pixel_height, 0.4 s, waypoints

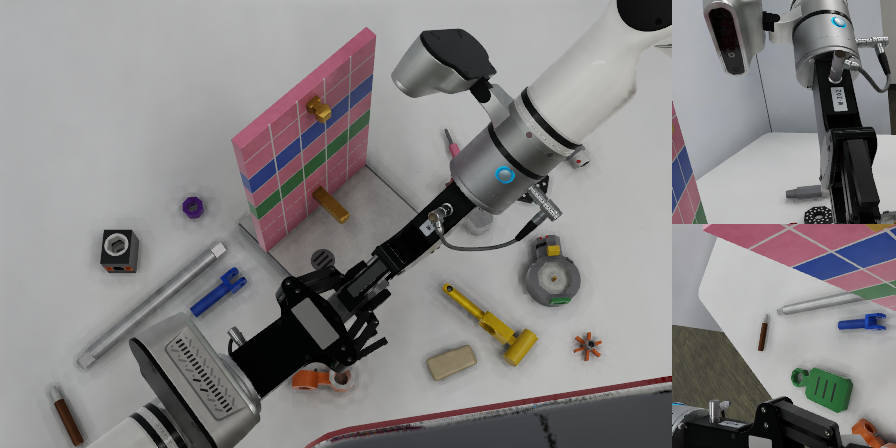R 27 670 198, -60 70 -39, 49 71 51, 35. L 23 668 195, 73 26 63, 63 12 -77, 24. Camera 831, 0 93 36, 100 0 0

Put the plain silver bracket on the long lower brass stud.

R367287161500500500465 L363289164500500500476
